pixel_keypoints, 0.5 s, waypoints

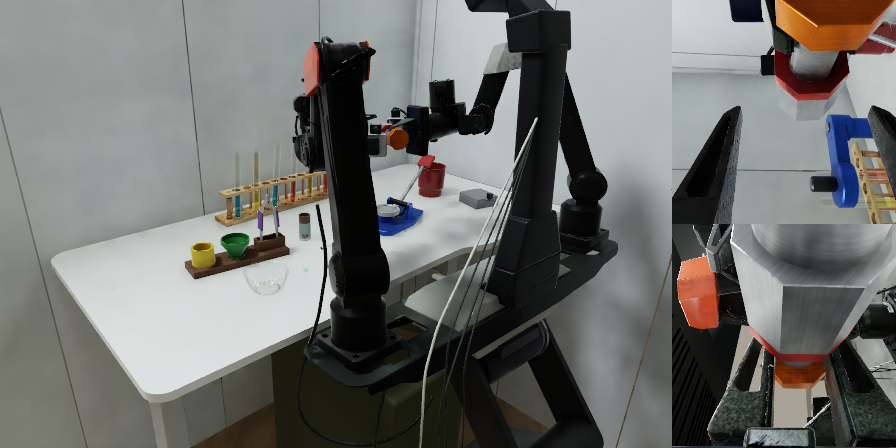R 122 -183 1058, -75 28 -60, 4 93 38, 23. L 74 -188 1060, 71 -26 66, 4 94 33, 67. Camera 501, 0 -92 -39

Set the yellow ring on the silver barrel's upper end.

R600364505555383538555401541 L450407467490442477478379511
